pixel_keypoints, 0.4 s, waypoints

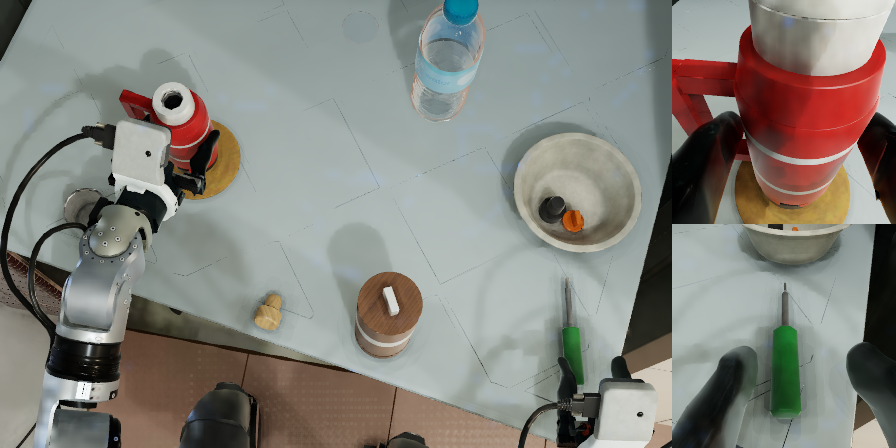R 261 147 889, 3 -75 66, 100 3 -2, 43. L -164 -100 916, 28 -75 60, 96 27 -10, 59. Camera 937, 0 -30 -95

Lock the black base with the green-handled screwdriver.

R773874488716720489782721491 L300489509377377509319352508
